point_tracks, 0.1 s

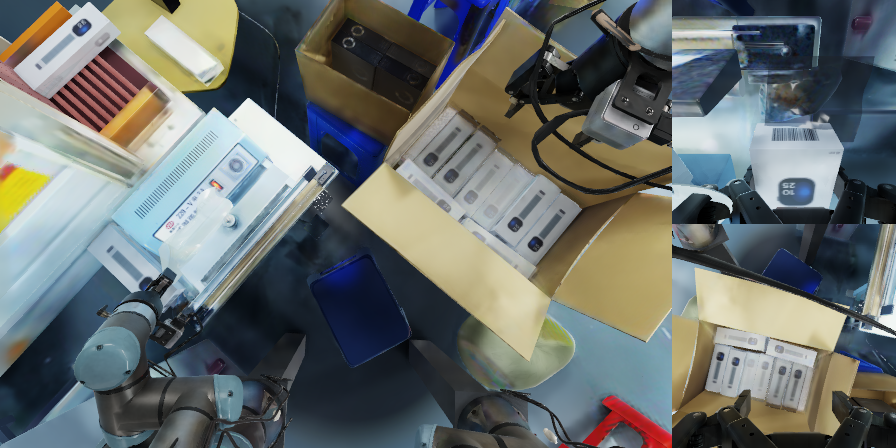R 276 -130 427, 3 13 99, -87 -48 9, 88. L -425 150 747, -31 -16 94, -65 76 -9, 77. Camera 780, -2 -14 -99
0: (617.9, 73.1, 0.308)
1: (579.5, 145.5, 0.422)
2: (504.8, 109.3, 0.432)
10: (141.6, 308.7, 0.635)
11: (140.5, 303.9, 0.743)
12: (169.4, 271.9, 0.751)

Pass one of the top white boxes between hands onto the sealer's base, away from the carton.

0: (617.9, 73.1, 0.308)
1: (579.5, 145.5, 0.422)
2: (504.8, 109.3, 0.431)
10: (143.0, 308.5, 0.638)
11: (143.6, 301.5, 0.747)
12: (168.5, 274.0, 0.755)
